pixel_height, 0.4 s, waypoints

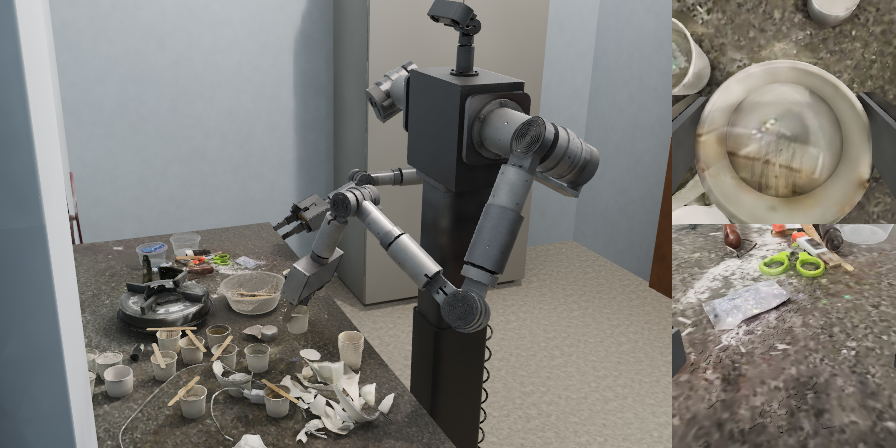R -164 814 2164, -85 42 -33, -35 3 94, 80. L -92 774 1545, -36 91 19, 49 1 87, 55. Camera 887, 0 34 94, 100 0 0

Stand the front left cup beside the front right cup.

R282231073500500500500 L303282119501502501495
